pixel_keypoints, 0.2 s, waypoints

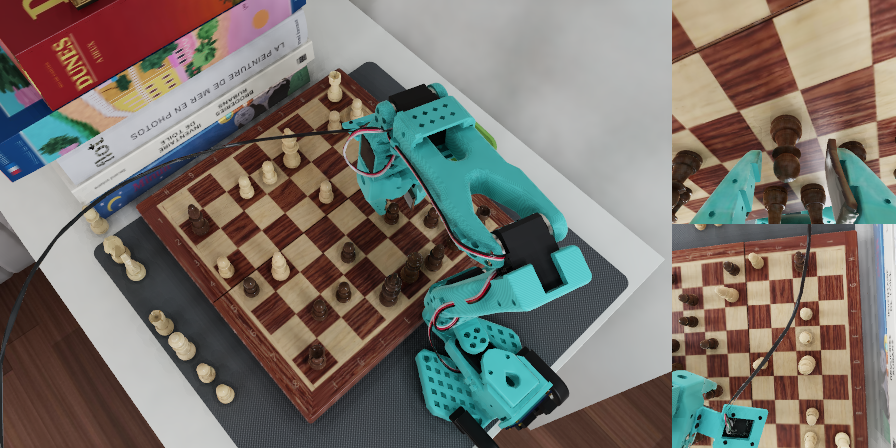R 66 -22 576, -2 44 90, 93 -32 17, 21. Camera 559, 1 -45 -89

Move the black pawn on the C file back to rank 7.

R584365501557474504576464498
